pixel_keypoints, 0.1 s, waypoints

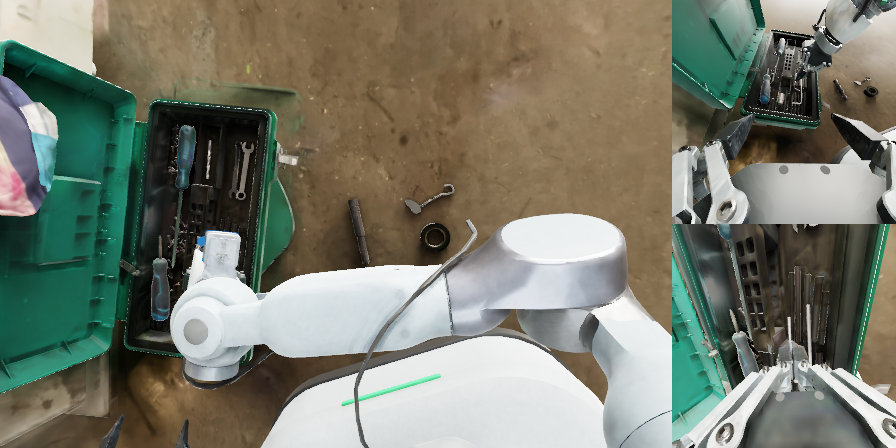R -219 85 734, -30 -7 95, 95 12 30, 3. L -268 286 605, 9 -78 63, 99 -1 -15, 101. Camera 849, -15 2 -99

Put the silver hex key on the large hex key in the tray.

R380593501368570498388572503 L287897500358791500283785500
